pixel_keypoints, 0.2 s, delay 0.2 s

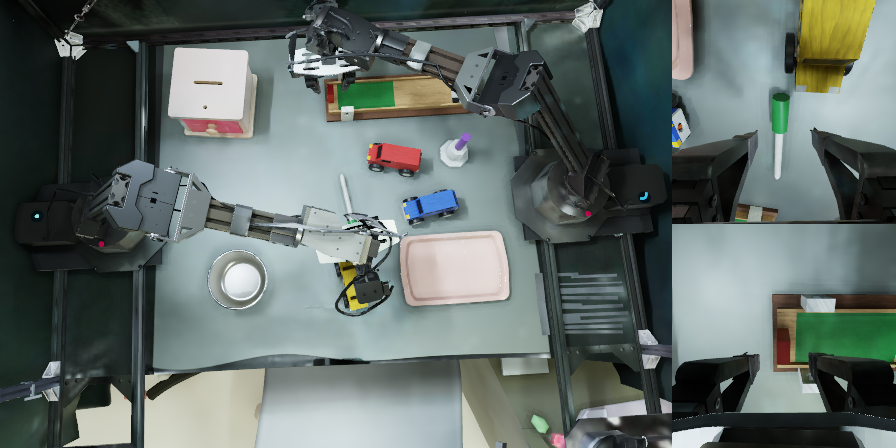R -11 -287 1025, 2 19 98, 100 -7 -1, 42. L 35 17 979, -2 -5 100, -96 27 0, 46. Camera 1029, 0 -18 -98

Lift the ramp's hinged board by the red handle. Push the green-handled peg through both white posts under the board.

R493248489481294490507292491 L528530514507525511535516513
